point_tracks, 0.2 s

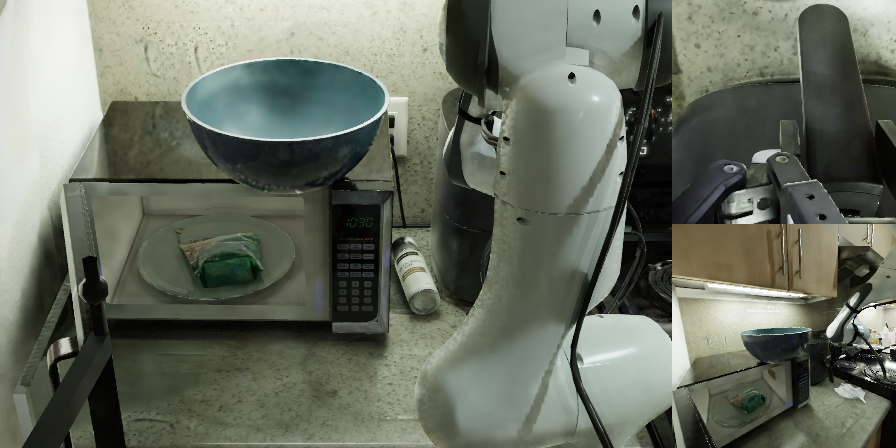R 306 54 1463, 0 65 76, -100 2 -1, 42. Camera 928, 0 -86 -51
0: (546.7, 207.6, 1.372)
1: (553.7, 258.5, 1.464)
2: (514.0, 259.5, 1.463)

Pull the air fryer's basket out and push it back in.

0: (553.8, 194.6, 1.347)
1: (566.1, 247.6, 1.439)
2: (512.2, 247.7, 1.437)
